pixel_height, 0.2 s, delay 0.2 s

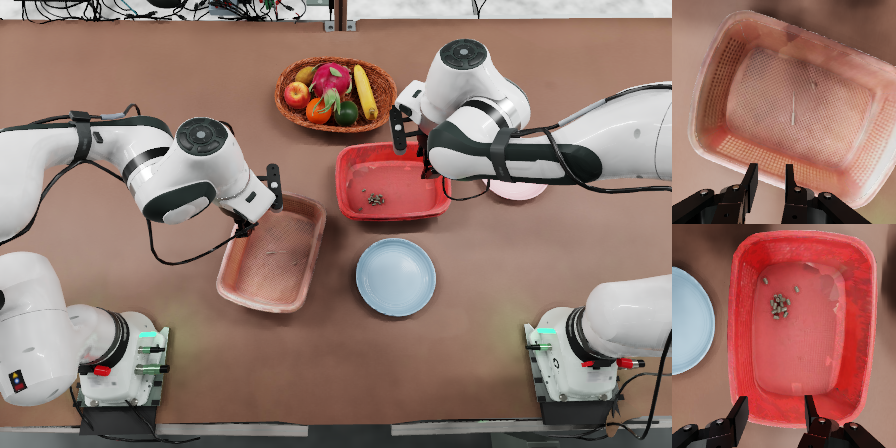R 200 855 465, 0 100 0, -11 0 99, 54. L -197 869 331, 0 100 0, 11 0 -99, 27. Camera 1049, 0 94 35, 100 0 0

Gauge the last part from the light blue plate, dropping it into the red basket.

R424164194500500500499 L250220179500500500499
